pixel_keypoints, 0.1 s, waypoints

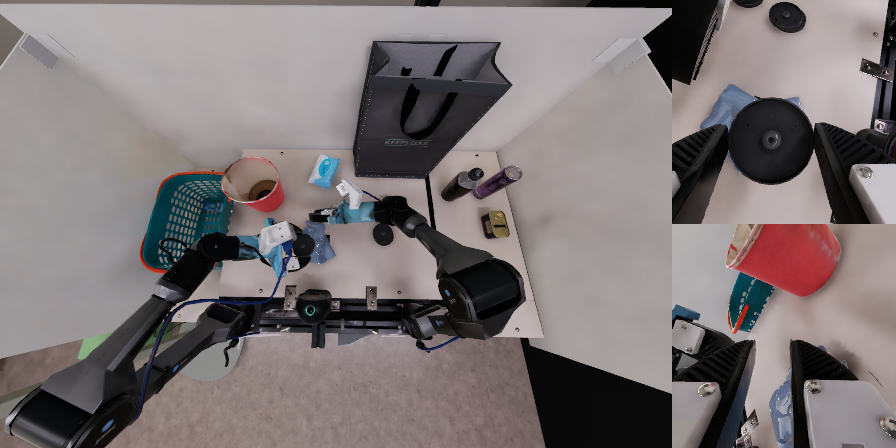R -65 -29 597, -92 3 40, 38 -28 88, 29. L -103 64 570, 64 6 77, 32 89 -34, 72. Camera 690, 0 -28 -96

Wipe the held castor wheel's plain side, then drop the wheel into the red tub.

R517490538481496553486490534 L433537532468555542464520525
